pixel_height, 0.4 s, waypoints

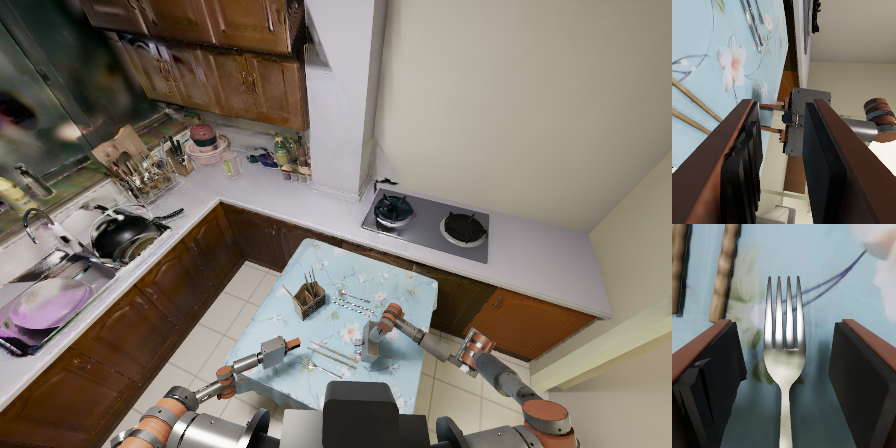R 114 1270 448, -24 97 4, 14 0 99, 37. L -166 1166 436, 87 21 45, 19 -98 10, 17. Camera 1318, 0 72 69, 100 0 0

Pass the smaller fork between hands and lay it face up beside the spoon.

R362352019499500500498 L297343152500500500499
